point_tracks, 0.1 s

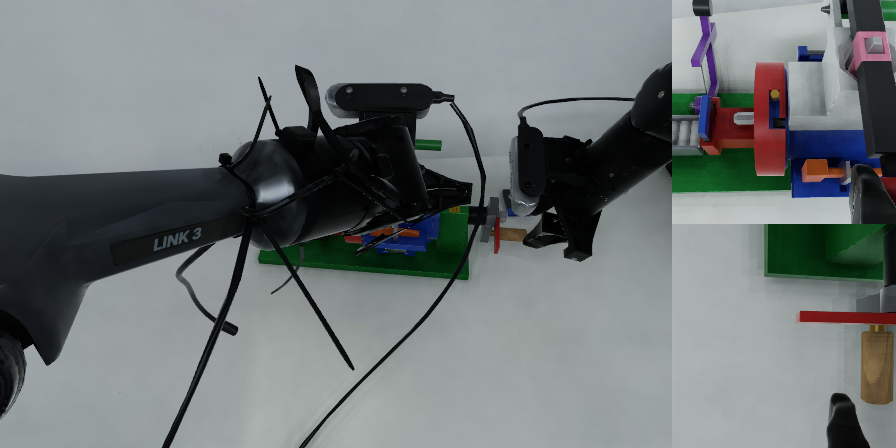R 232 -1 655, -26 44 86, 14 -87 48, 36. L 58 -30 571, 14 -2 99, 99 6 -14, 14. Camera 547, -5 -69 -72
0: (603.5, 170.4, 0.551)
1: (535.4, 244.6, 0.641)
2: (533.9, 203.3, 0.668)
10: (386.7, 189.7, 0.452)
11: (409.8, 195.8, 0.569)
12: (376.8, 194.0, 0.573)

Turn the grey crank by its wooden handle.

0: (599.3, 173.1, 0.557)
1: (532.2, 246.4, 0.647)
2: (530.9, 205.0, 0.674)
10: (386.6, 189.6, 0.452)
11: (407.1, 195.7, 0.569)
12: (379.3, 194.1, 0.573)
